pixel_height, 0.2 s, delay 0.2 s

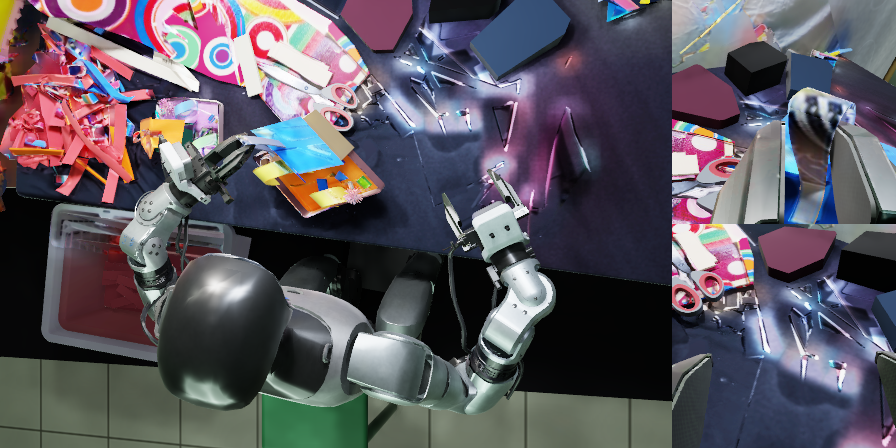R 38 744 49, -44 34 83, 89 1 46, 65. L -291 709 119, 80 8 60, 60 -27 -76, 16. Camera 934, -21 98 0, 98 21 0

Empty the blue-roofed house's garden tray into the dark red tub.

R470188190500500500501 L208158233508483499484
